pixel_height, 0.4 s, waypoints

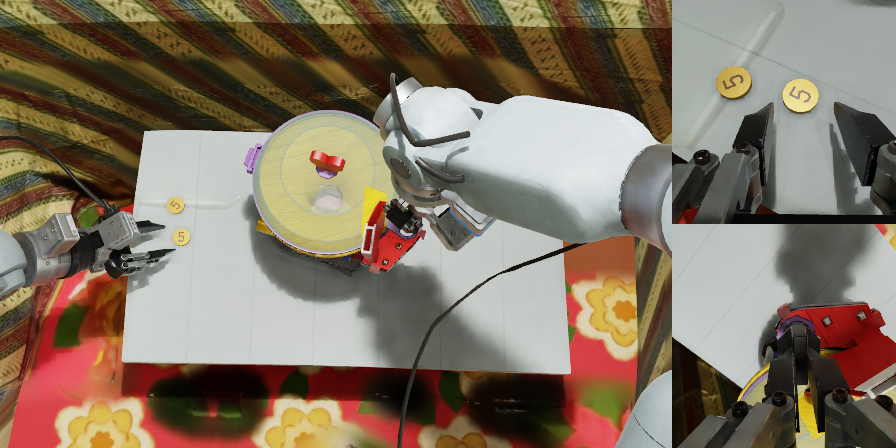R 100 1069 303, 0 100 1, -71 1 -70, 8. L -267 1285 331, 62 72 30, 44 0 -90, 39. Camera 1316, 0 96 27, 100 0 0

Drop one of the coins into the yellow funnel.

R413219247500500500492 L177237012500500500501
